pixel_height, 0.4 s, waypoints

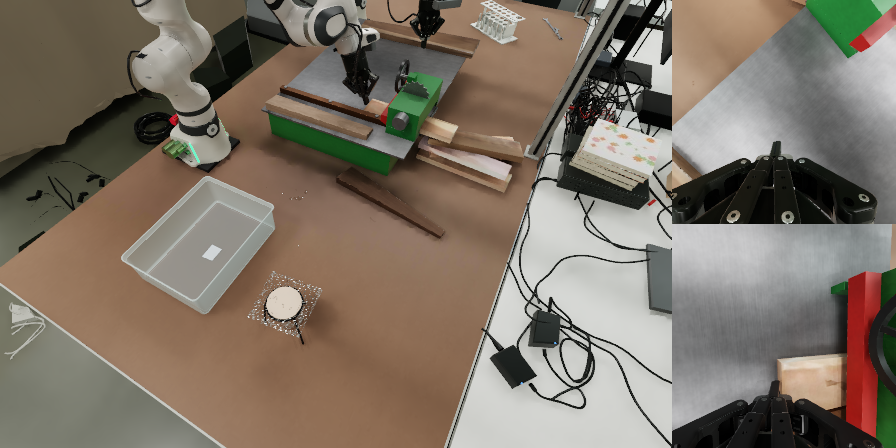R 92 736 1061, 29 94 -15, 82 -33 -46, 0. L 306 670 1300, -1 99 -14, -94 -6 -35, 0. Camera 868, -1 80 60, 100 1 0

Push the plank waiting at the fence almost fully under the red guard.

R375105126500499503501 L443031203502542496500
